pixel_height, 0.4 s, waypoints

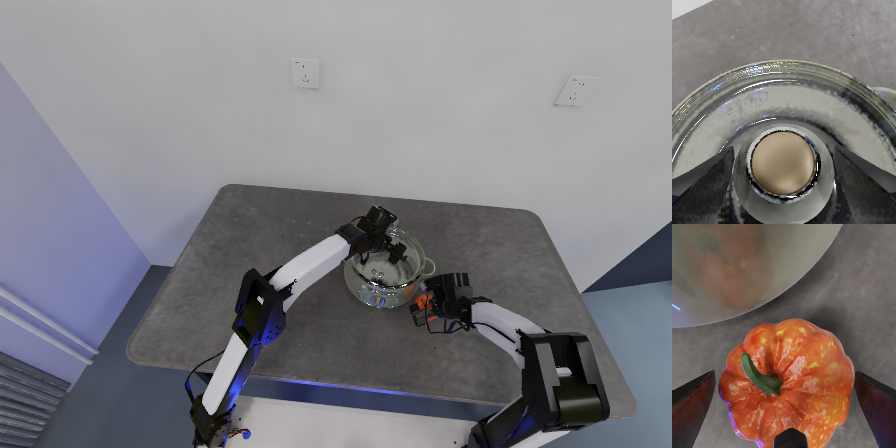R 301 825 425, -17 88 44, 94 0 35, 88. L 174 671 549, 50 70 51, 72 -1 -70, 64. Camera 855, 2 73 68, 100 -3 0

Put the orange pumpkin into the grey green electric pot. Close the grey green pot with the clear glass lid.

R426308028501500500500 L388244184500500500499
